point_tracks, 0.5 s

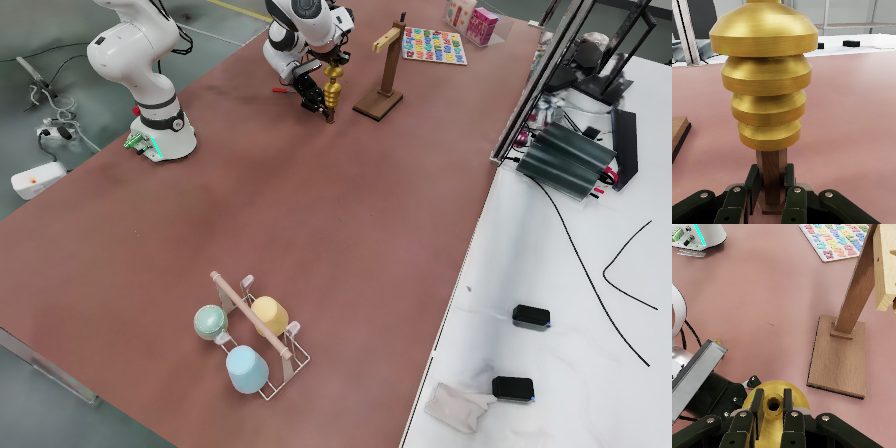R -7 -522 1168, 19 -8 98, 94 30 -16, 20. L -26 -410 1332, 65 75 -11, -70 54 -46, 25. Camera 859, 7 -59 -80
0: (325.8, 47.7, 1.050)
1: (328.1, 61.2, 1.171)
2: (339.7, 63.9, 1.165)
10: (308.1, 89.4, 1.345)
11: (324.5, 115.1, 1.322)
12: (333.3, 110.2, 1.343)

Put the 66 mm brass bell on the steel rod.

0: (325.2, 59.1, 1.078)
1: (330.3, 71.7, 1.197)
2: (335.9, 73.2, 1.194)
10: (308.1, 89.4, 1.345)
11: (327.0, 113.7, 1.328)
12: (330.9, 111.6, 1.337)
